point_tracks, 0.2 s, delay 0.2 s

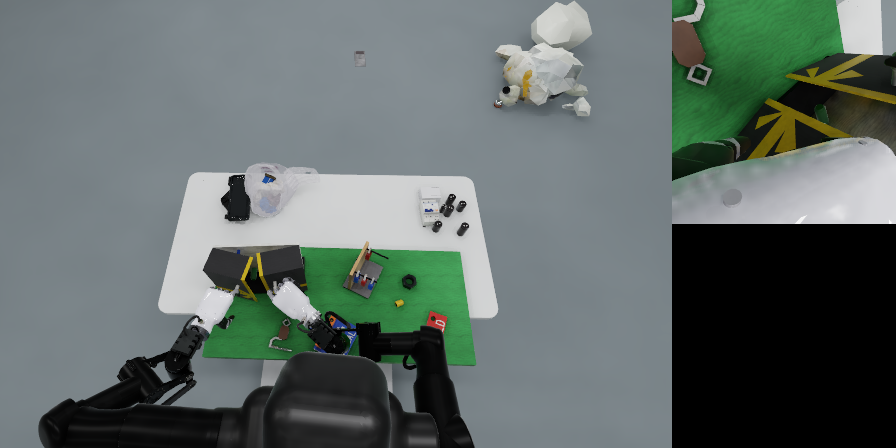R -172 227 1146, -54 15 83, -71 -61 -35, 59, tips -57 103 188, -61 181 203, -63 120 151, -83 124 141, -103 129 132. L -307 251 1117, 40 25 88, 23 -96 17, 59, tips 35 102 188, 37 193 197, 43 126 147, 64 131 139, 85 135 132. Camera 1286, 1 -47 -88
0: (298.4, 297.3, 1.046)
1: (290.5, 303.4, 1.160)
2: (271.2, 289.7, 1.132)
3: (-0.057, 0.103, 0.188)
4: (-0.061, 0.181, 0.203)
5: (-0.063, 0.120, 0.151)
6: (-0.083, 0.124, 0.141)
7: (-0.103, 0.129, 0.132)
10: (207.1, 304.1, 1.012)
11: (238.7, 293.5, 1.124)
12: (231.5, 319.3, 1.111)
13: (0.035, 0.102, 0.188)
14: (0.037, 0.193, 0.197)
15: (0.043, 0.126, 0.147)
16: (0.064, 0.131, 0.139)
17: (0.085, 0.135, 0.132)

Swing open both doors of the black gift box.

0: (319.3, 302.4, 1.041)
1: (309.7, 309.6, 1.154)
2: (288.4, 296.6, 1.121)
4: (-0.061, 0.180, 0.203)
10: (181.9, 311.9, 1.002)
11: (215.7, 299.6, 1.116)
12: (208.0, 327.4, 1.101)
13: (0.035, 0.103, 0.188)
14: (0.037, 0.192, 0.197)
15: (0.043, 0.126, 0.146)
